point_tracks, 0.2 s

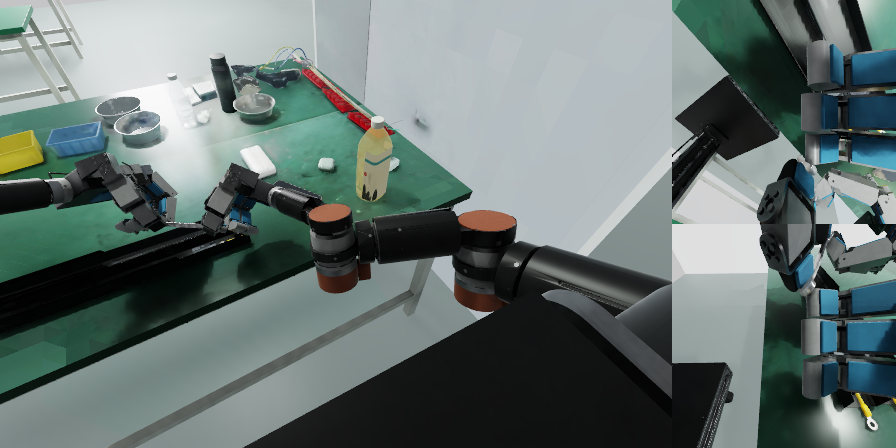R -252 15 642, -48 88 2, 18 12 -98, 0, tips -98 -74 129, -83 -86 116, -50 -87 91, -26 -104 88. L -336 8 624, 44 88 17, -16 -11 98, 0, tips -99 77 128, -80 85 111, -49 88 90, -25 103 82. Base. Head -26 47. Camera 616, 0 -68 -73
0: (238.5, 178.8, 0.640)
1: (211.2, 230.7, 0.652)
2: (209.2, 232.2, 0.632)
3: (-0.098, -0.074, 0.129)
4: (-0.083, -0.086, 0.116)
5: (-0.050, -0.087, 0.091)
6: (-0.026, -0.104, 0.088)
10: (129.8, 172.1, 0.604)
11: (165.6, 227.4, 0.634)
12: (161.9, 228.6, 0.615)
13: (-0.099, 0.077, 0.128)
14: (-0.080, 0.085, 0.111)
15: (-0.049, 0.088, 0.090)
16: (-0.025, 0.103, 0.082)
base: (0.000, 0.000, 0.000)
head: (-0.451, 0.818)

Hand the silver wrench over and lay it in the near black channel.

0: (238.3, 178.6, 0.640)
1: (212.6, 229.4, 0.669)
2: (206.9, 233.3, 0.614)
3: (-0.099, -0.069, 0.133)
4: (-0.087, -0.093, 0.123)
5: (-0.062, -0.108, 0.118)
6: (-0.037, -0.125, 0.116)
10: (129.8, 172.1, 0.603)
11: (165.6, 227.3, 0.634)
12: (161.9, 228.6, 0.614)
13: (-0.099, 0.077, 0.127)
14: (-0.080, 0.084, 0.110)
head: (-0.450, 0.818)
